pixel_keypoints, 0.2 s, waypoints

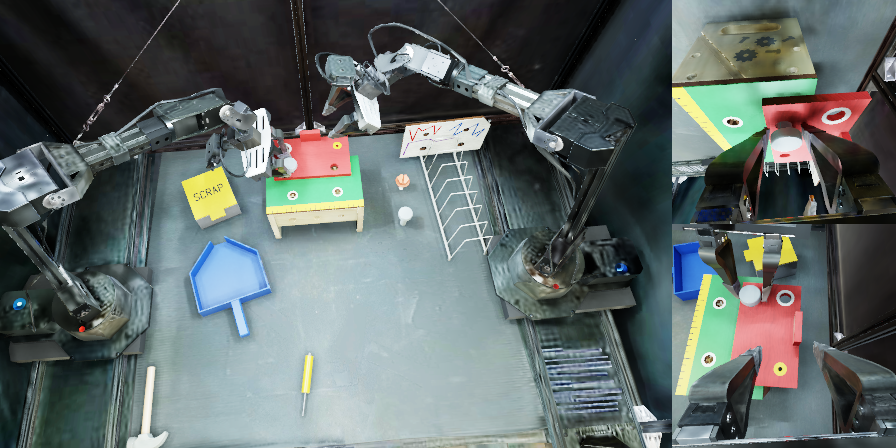R -13 -210 947, -71 40 58, -18 -90 40, 52. L -103 -123 971, 41 35 84, -8 -91 41, 32. Camera 983, -2 -42 -91

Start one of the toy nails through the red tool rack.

R544284449508365463496316458 L420371498452408491451420504
